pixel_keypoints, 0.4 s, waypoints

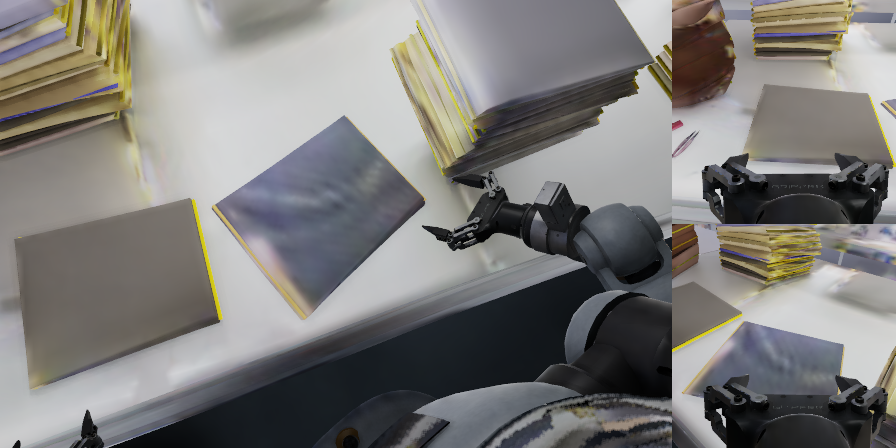R 173 -37 909, -68 -21 71, 55 -78 29, 102. L -420 299 790, -33 -43 84, 91 -38 17, 102. Camera 1068, 0 -40 -91

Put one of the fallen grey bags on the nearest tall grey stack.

R642491542564492523597442539
